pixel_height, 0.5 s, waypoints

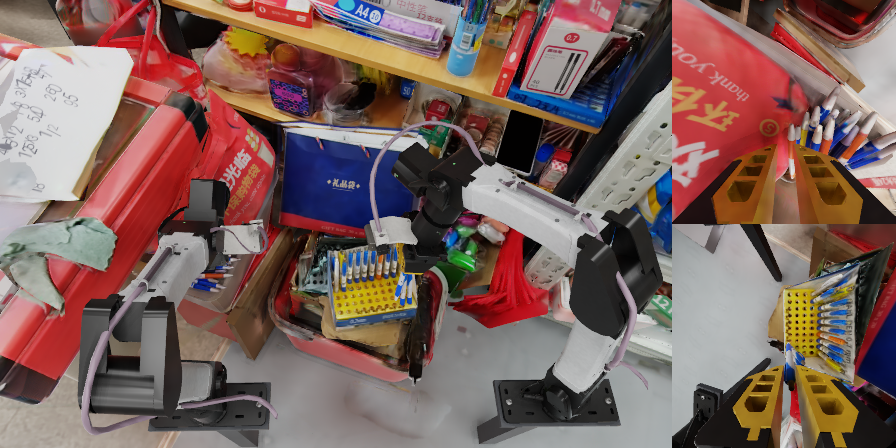R 125 832 382, -30 93 -22, -18 18 97, 11. L -249 887 452, -20 88 43, 12 45 -88, 14. Camera 959, 0 87 49, 100 0 0

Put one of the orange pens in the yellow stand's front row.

R402263117500500497489 L212245065498499497499
